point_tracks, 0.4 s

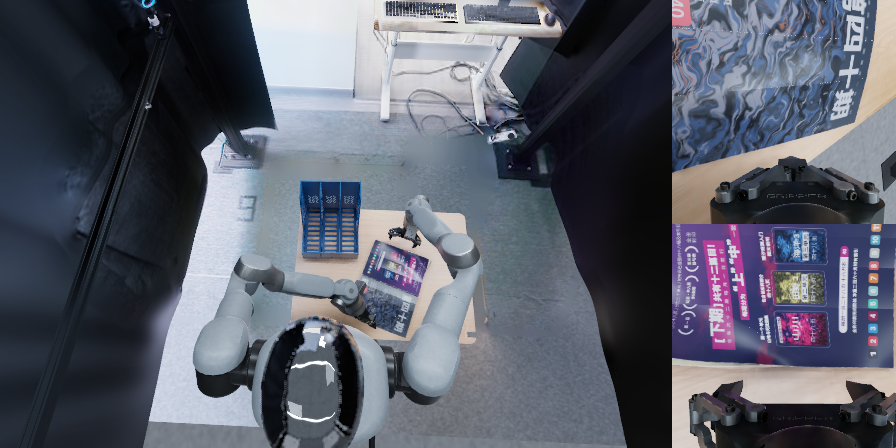R 298 93 1487, -7 48 87, -93 -34 12, 102. L 164 433 1361, 46 63 63, 77 7 -64, 0. Camera 1456, 0 -35 -94
0: (407.7, 232.3, 1.382)
1: (413.5, 249.0, 1.480)
2: (388.2, 239.7, 1.494)
10: (363.5, 314.2, 1.286)
11: (377.1, 327.8, 1.355)
12: (373.1, 326.5, 1.367)

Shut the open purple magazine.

0: (408.8, 232.2, 1.383)
1: (415.0, 248.9, 1.480)
2: (389.6, 239.7, 1.495)
10: (363.5, 314.4, 1.285)
11: (377.2, 328.0, 1.354)
12: (373.2, 326.6, 1.367)
